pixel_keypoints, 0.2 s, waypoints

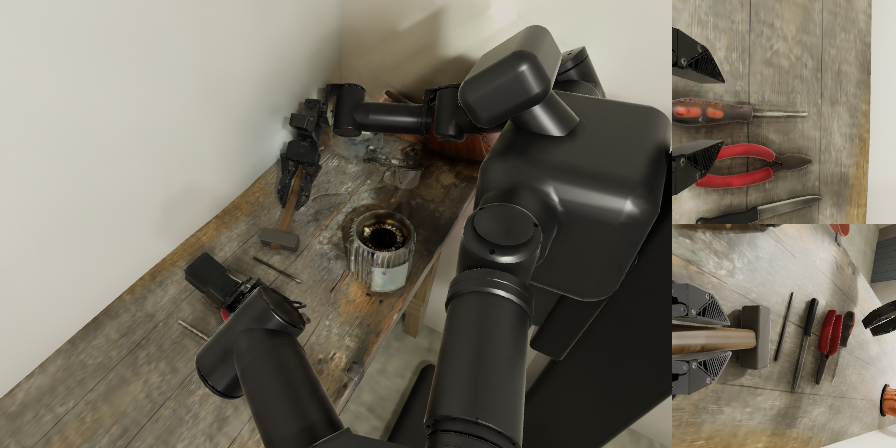R -115 -49 1108, -24 97 -8, -96 -23 13, 29. L -199 220 816, -41 41 81, 53 -61 58, 59. Camera 816, -1 -69 -72

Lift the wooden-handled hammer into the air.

R466393488457463489450460486 L410654500409651502379703498
